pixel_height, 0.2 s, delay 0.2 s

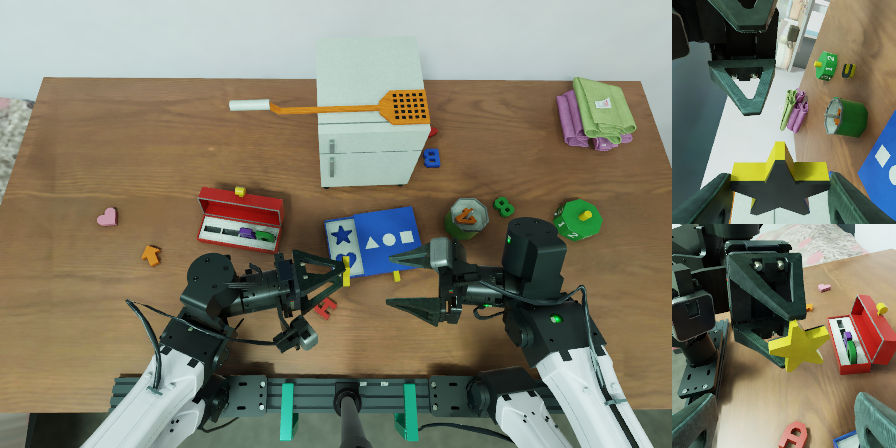R 98 544 110, -97 21 11, 15 16 98, 64. L 7 567 120, 97 10 21, -5 97 -24, 46. Camera 794, 1 94 34, 100 -1 0

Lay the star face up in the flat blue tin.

R395284242496500499501 L345283234505516493494
